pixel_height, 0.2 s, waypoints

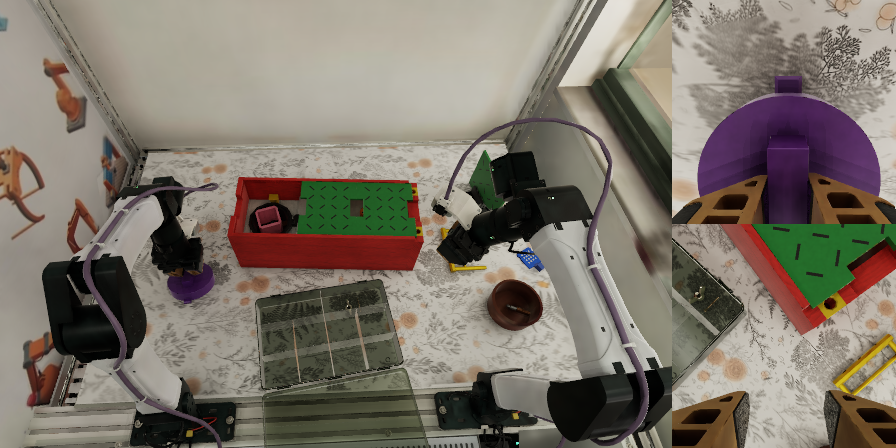R 223 642 379, -39 87 29, 60 1 80, 39. L -327 801 389, 1 100 -9, 99 0 11, 18. Camera 879, 1 84 54, 100 -1 0

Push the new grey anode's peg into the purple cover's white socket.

R449241236500500500501 L189284062487498499482
